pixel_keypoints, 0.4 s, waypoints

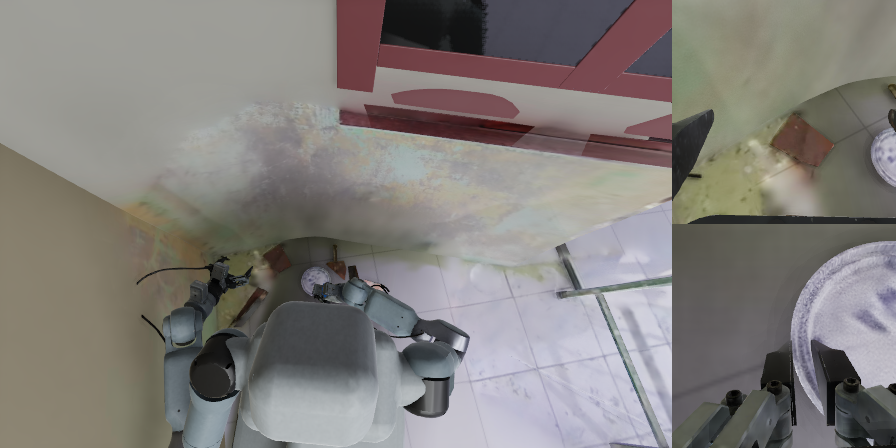R -92 314 1370, -55 21 81, 14 -93 34, 13. L -341 133 1092, 27 -49 83, 95 30 -13, 101. Camera 1433, 1 -34 -94

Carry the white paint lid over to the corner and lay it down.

R494605509480609511480602507
